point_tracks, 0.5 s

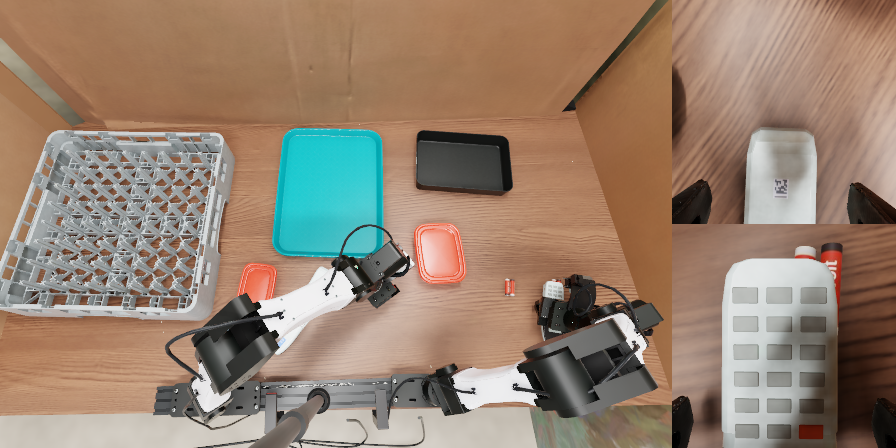R 545 210 900, 8 -4 100, 99 15 -7, 78. L 108 140 899, 31 15 94, 56 77 -31, 63. Camera 945, -1 -37 -93
0: (584.6, 323.6, 0.780)
1: (535.0, 305.1, 0.904)
2: (575.8, 311.6, 0.897)
10: (368.6, 280.2, 0.786)
11: (389.7, 294.2, 0.886)
12: (369.6, 266.9, 0.912)

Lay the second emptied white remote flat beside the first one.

0: (583.5, 321.3, 0.784)
1: (534.3, 302.6, 0.907)
2: (574.7, 309.3, 0.900)
10: (368.6, 280.2, 0.787)
11: (389.8, 294.4, 0.886)
12: (369.5, 266.8, 0.912)
